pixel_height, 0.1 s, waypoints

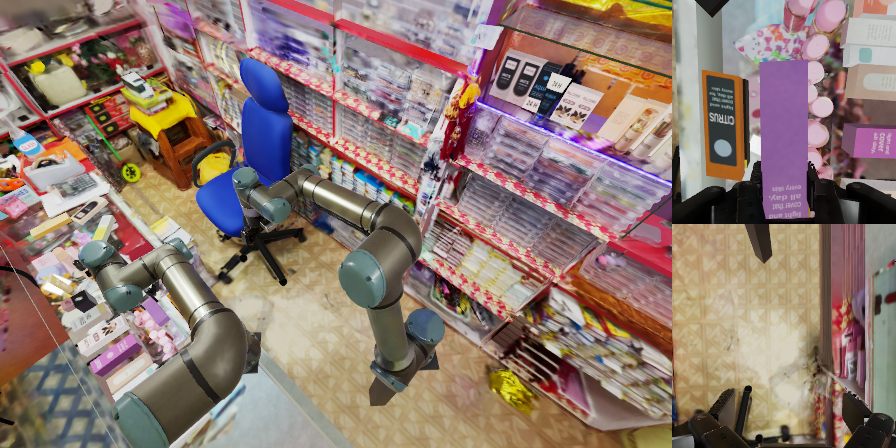R -237 1003 681, 4 100 -3, -69 0 -73, 87. L -594 1037 446, 0 100 0, -67 0 -74, 35. Camera 1201, 2 80 60, 100 -3 0

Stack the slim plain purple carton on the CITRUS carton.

R265239198500500499501 L165293153500501500499
